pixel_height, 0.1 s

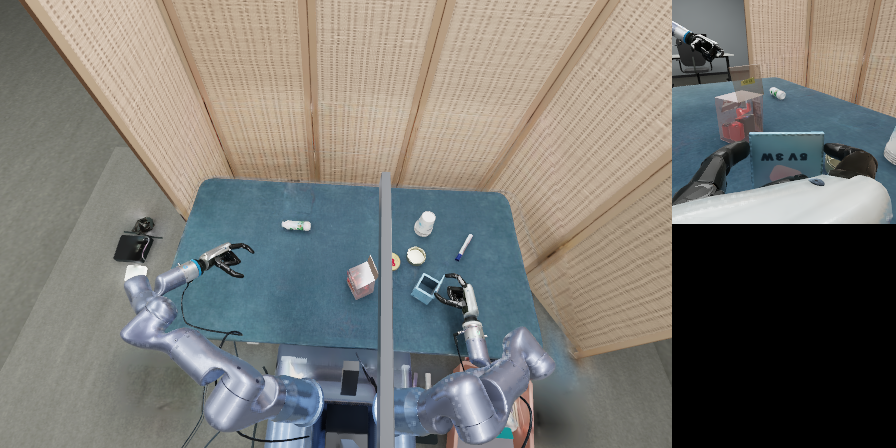R 378 1075 377, -84 9 54, 54 0 84, 70, tips -1 86 130, -10 144 143, -21 78 98, -34 85 78, -49 82 68. L -283 1014 428, 93 29 -25, 17 26 95, 91, tips -11 73 139, -1 152 141, 12 80 93, 28 85 80, 45 83 72. Camera 1208, 1 87 50, 100 -2 0

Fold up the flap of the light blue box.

R443288131508500510482t500500500i500500500 L245264194500500500505t500501500i500499500
